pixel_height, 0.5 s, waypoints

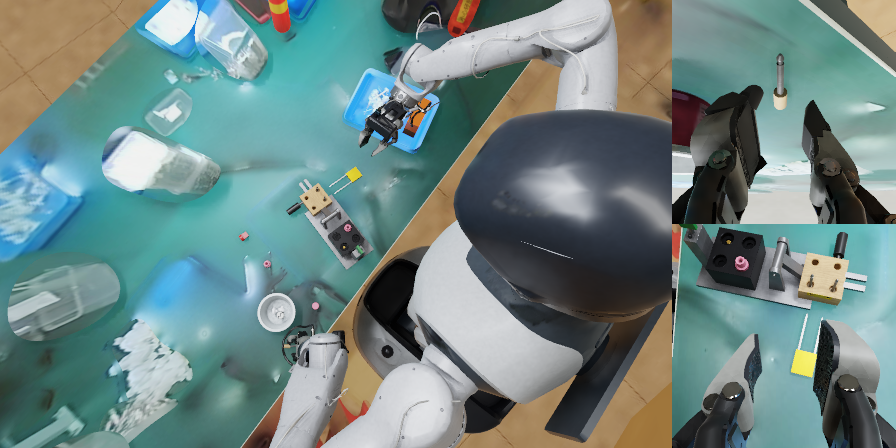R 94 938 401, -52 58 -63, -77 0 64, 35. L -109 1138 -138, -37 93 -2, 4 0 -100, 24. Camera 1179, 1 98 20, 100 -1 0

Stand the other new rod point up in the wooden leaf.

R368149241500500500499 L298346012500503500501
